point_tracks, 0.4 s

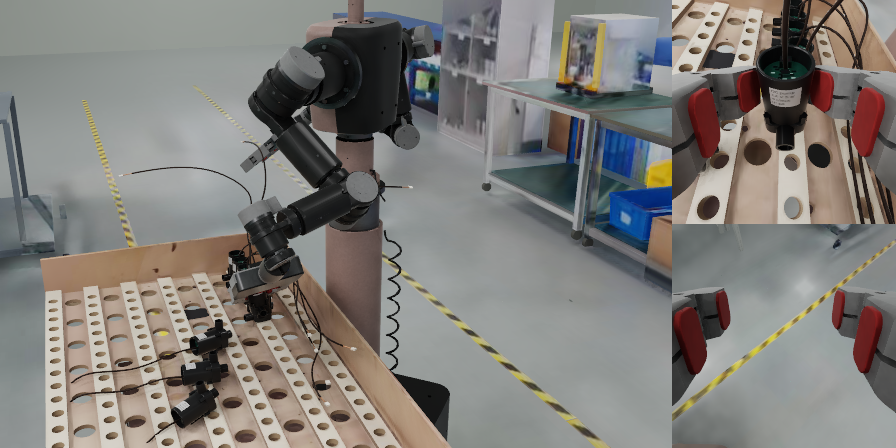R -284 -212 2627, -70 51 50, 38 -32 87, 106. L -192 161 1823, -22 23 95, 94 -22 27, 40. Base. Camera 896, 0 -94 -34
0: (276.4, 142.5, 2.568)
1: (244.5, 167.1, 2.573)
2: (261.8, 157.8, 2.682)
10: (261.5, 283.7, 1.709)
11: (267.5, 288.6, 1.831)
12: (243.1, 294.8, 1.815)
base: (0.000, 0.000, 0.000)

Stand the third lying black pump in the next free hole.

0: (276.4, 142.5, 2.568)
1: (244.6, 167.1, 2.573)
2: (261.8, 157.8, 2.682)
10: (271.1, 285.4, 1.718)
11: (273.4, 290.7, 1.839)
12: (249.0, 294.3, 1.821)
